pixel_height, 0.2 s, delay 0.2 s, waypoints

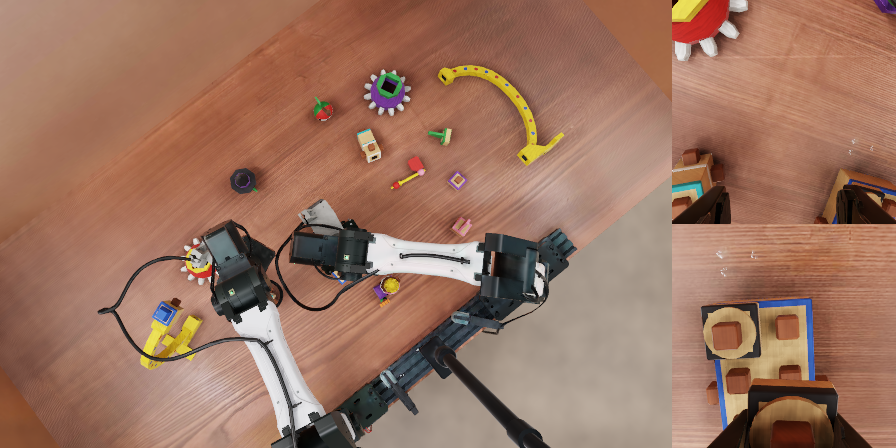R -6 1168 73, -13 97 20, 82 0 58, 30. L -173 1095 36, -14 96 24, 52 -14 84, 39. Camera 1273, 0 100 9, 100 0 0

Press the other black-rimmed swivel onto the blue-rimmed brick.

R342273106498489504470 L250262161495500497499
